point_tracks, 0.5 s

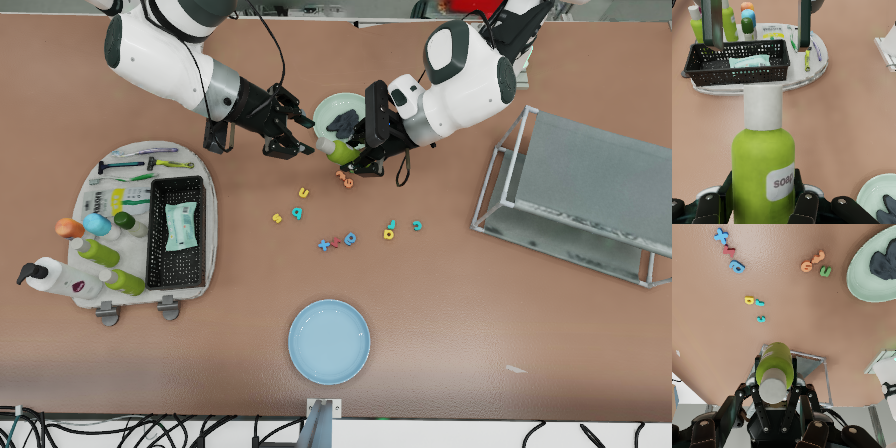R -53 -168 778, 71 24 67, 1 -95 32, 56. L 21 -142 858, -71 22 67, 1 -95 32, 47. Camera 1035, 1 -33 -95
0: (257.0, 111.0, 0.698)
1: (308.2, 154.8, 0.766)
2: (309.5, 120.2, 0.790)
10: (390.8, 137.0, 0.778)
11: (345.9, 143.9, 0.869)
12: (345.9, 171.8, 0.848)

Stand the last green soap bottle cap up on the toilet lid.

0: (270.1, 116.8, 0.719)
1: (318.7, 159.0, 0.787)
2: (319.6, 125.3, 0.812)
10: (390.8, 137.0, 0.778)
11: (345.9, 152.1, 0.863)
12: (345.9, 163.2, 0.854)
